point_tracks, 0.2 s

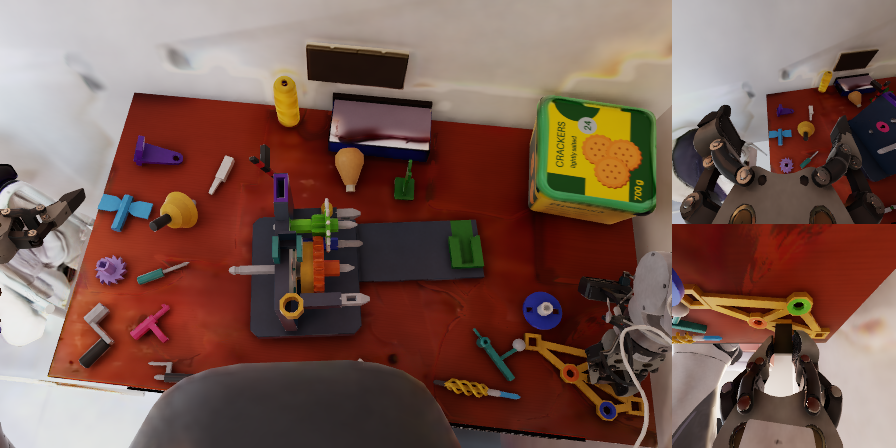R 413 239 782, -4 66 75, 99 12 -5, 25. L -372 -59 623, 24 -77 59, 97 25 -7, 121. Camera 852, 0 -37 -93
0: (641.4, 340.3, 0.693)
1: (588.2, 376.4, 0.783)
2: (618.2, 380.3, 0.781)
10: (-31.6, 254.5, 0.552)
11: (86.9, 190.1, 0.618)
12: (-18.5, 162.3, 0.628)

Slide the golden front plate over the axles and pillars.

0: (641.2, 340.4, 0.692)
1: (596.6, 377.5, 0.783)
2: (609.8, 379.2, 0.782)
